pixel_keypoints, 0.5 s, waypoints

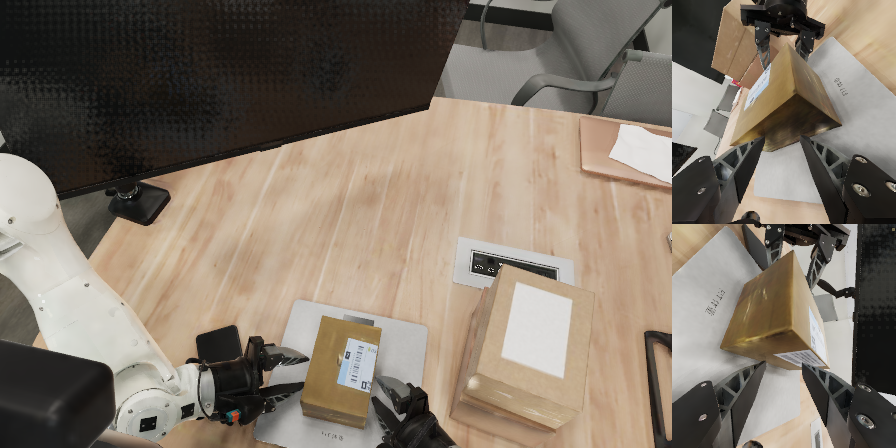R 78 278 758, -47 -35 81, 6 -93 -37, 45. L -63 249 773, 83 4 56, -19 96 22, 45. Camera 839, 0 -59 -81

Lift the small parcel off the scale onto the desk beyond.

R578827498531769496535725498 L405738490469746488476699489
